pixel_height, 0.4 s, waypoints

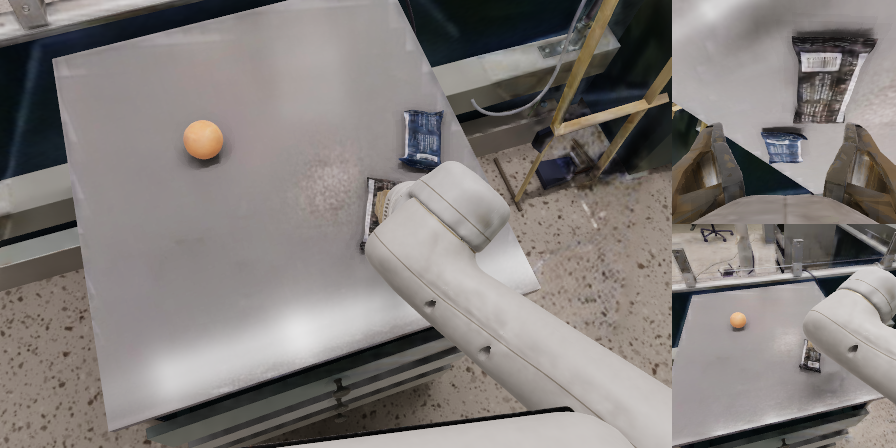R 107 672 319, 8 87 49, -99 0 15, 92. Camera 740, -1 91 40, 100 1 0

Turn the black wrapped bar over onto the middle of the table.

R385220042500499500499
